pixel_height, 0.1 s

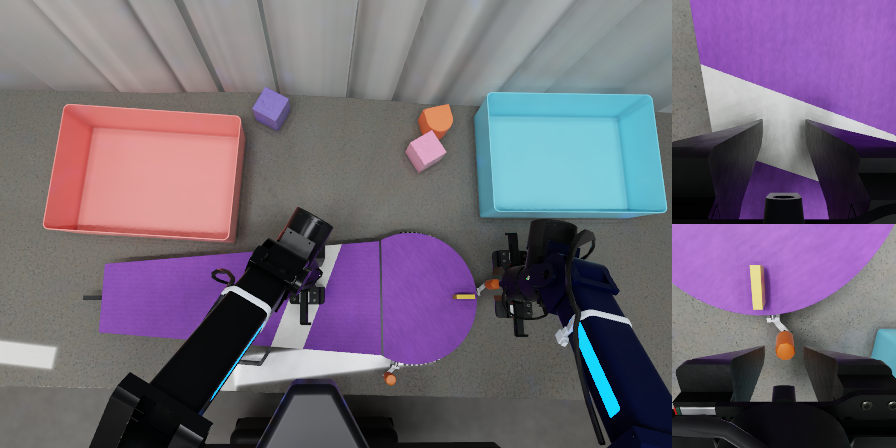R 325 796 27, 1 100 1, 0 -1 100, 38. L -6 807 44, 25 97 -1, 0 0 -100, 31. Camera 897, 3 98 17, 100 -3 0

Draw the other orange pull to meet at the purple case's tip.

R493290133500492501501 L318275080500501501501
